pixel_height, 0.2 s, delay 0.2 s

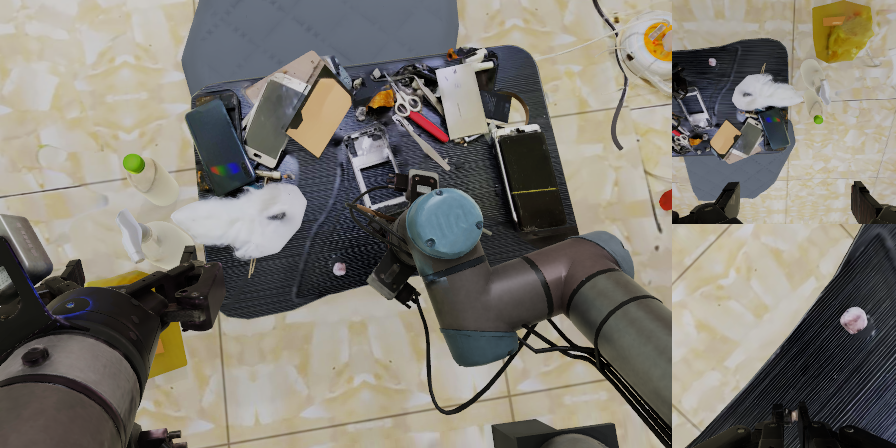R 156 898 80, 1 100 0, -78 1 63, 14. L -139 490 31, -7 88 47, -99 -1 -12, 88. Camera 915, 6 99 13, 100 -6 0

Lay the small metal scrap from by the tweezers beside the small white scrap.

R398250014500500500487
